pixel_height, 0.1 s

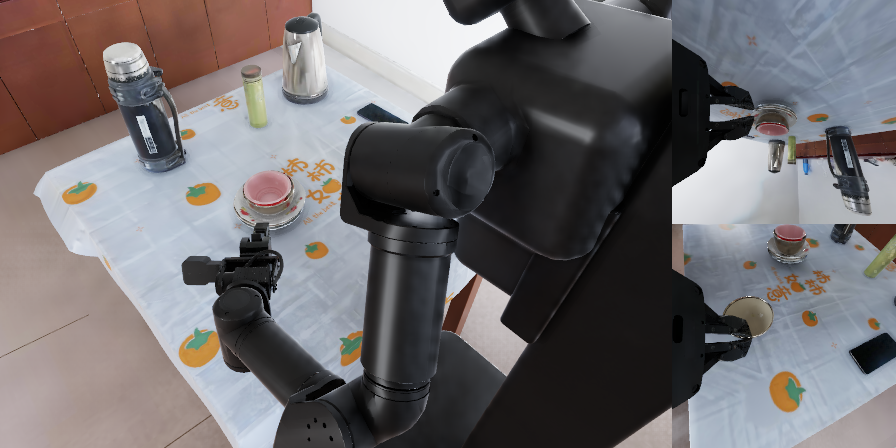R 277 820 916, -39 92 3, 87 36 34, 2. L -160 791 676, -3 50 87, -1 -87 50, 13. Camera 909, 0 75 67, 100 0 0

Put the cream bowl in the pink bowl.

R442171091500500500498 L265235119500500500499
